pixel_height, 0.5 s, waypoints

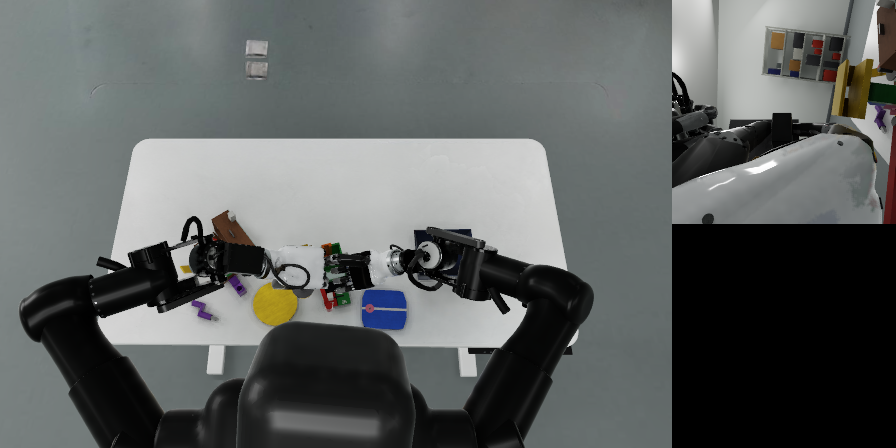R -58 998 340, -98 -10 14, -8 99 12, 15, tips -19 118 200, -20 161 220, -32 110 174, -53 115 167, -72 125 156. L -84 969 278, -5 99 -14, 100 6 4, 30, tips 30 111 190, 33 178 200, 39 126 149, 60 131 142, 82 135 135. Camera 1221, -2 92 40, 100 2 0

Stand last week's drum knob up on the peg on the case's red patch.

R317263224500500500485t500500500i500500500m500500500 L303286253500499500470t500506500i500490499
